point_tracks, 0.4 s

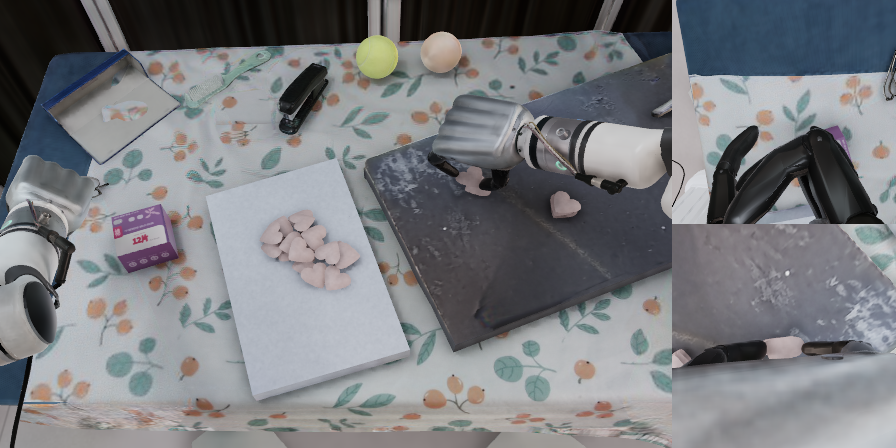R 172 -59 800, 4 56 83, -86 -40 31, 30, tips -13 96 121, -24 123 139, -27 82 85, -45 82 84, -55 84 62. L -338 19 756, -4 61 79, 7 -79 61, 50, tips 31 88 123, 48 129 135, 39 81 78, 58 80 75, 65 81 53. Camera 740, -7 -50 -86
0: (484.7, 112.4, 0.701)
1: (487.7, 185.5, 0.793)
2: (451.6, 170.8, 0.808)
3: (-0.013, 0.096, 0.121)
4: (-0.024, 0.123, 0.139)
5: (-0.027, 0.082, 0.085)
6: (-0.045, 0.082, 0.084)
7: (-0.055, 0.084, 0.062)
10: (23.0, 173.4, 0.661)
11: (67.7, 217.4, 0.777)
12: (47.8, 263.8, 0.734)
13: (0.031, 0.088, 0.123)
14: (0.048, 0.129, 0.135)
15: (0.039, 0.081, 0.078)
16: (0.058, 0.080, 0.075)
17: (0.065, 0.081, 0.053)

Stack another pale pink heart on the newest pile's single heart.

0: (494.4, 116.6, 0.717)
1: (490.6, 185.3, 0.811)
2: (466.9, 175.8, 0.822)
3: (-0.013, 0.095, 0.122)
4: (-0.024, 0.124, 0.139)
10: (22.8, 173.4, 0.661)
11: (68.3, 215.8, 0.779)
12: (46.8, 265.7, 0.733)
